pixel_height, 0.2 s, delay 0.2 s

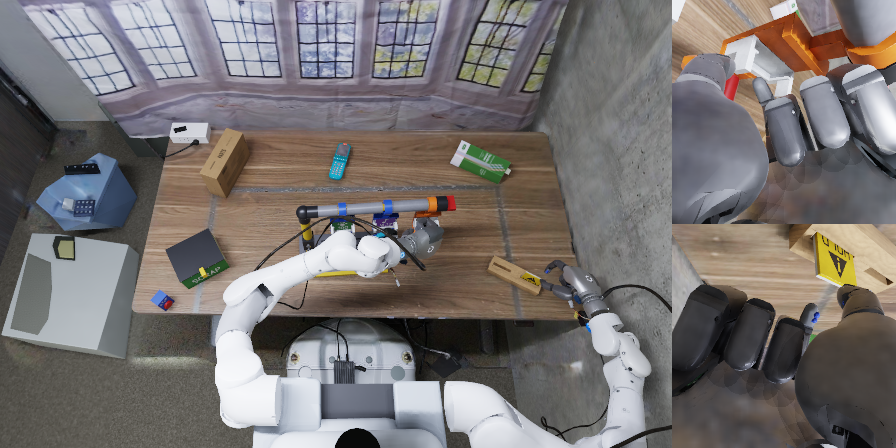R 617 1290 427, -38 87 31, -58 3 -81, 24, tips -51 -143 238, -48 -175 237, -21 -141 139, -5 -146 136, 10 -155 126. L 215 1144 521, -1 56 83, 100 -5 5, 23, tips -45 147 226, -45 178 225, -19 148 133, 3 148 132, 18 157 122. Camera 1387, -2 90 43, 100 2 0

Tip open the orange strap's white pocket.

R545276097500500500502i500500500 L417228235501500500477t505509495i503491496
